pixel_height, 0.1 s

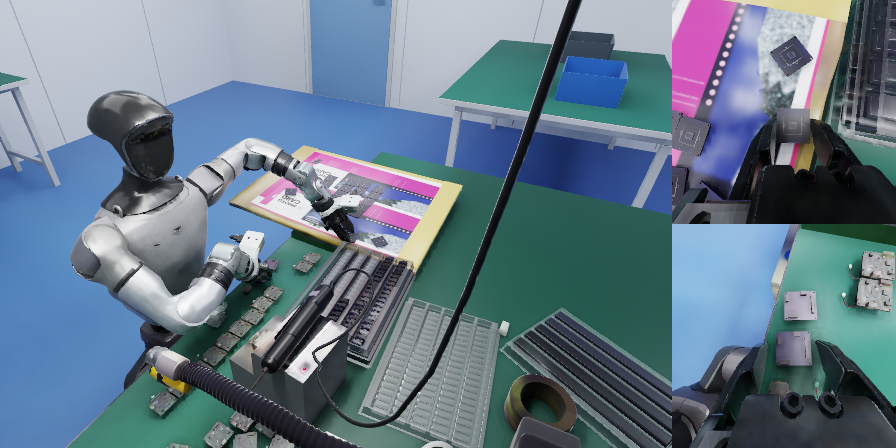R -197 708 799, 14 77 62, 97 2 -23, 54. L 38 682 931, 56 82 -10, -28 7 -96, 36. Camera 729, 0 57 82, 100 0 0

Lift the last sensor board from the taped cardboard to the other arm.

R259273028500500500501 L350232057500500501491
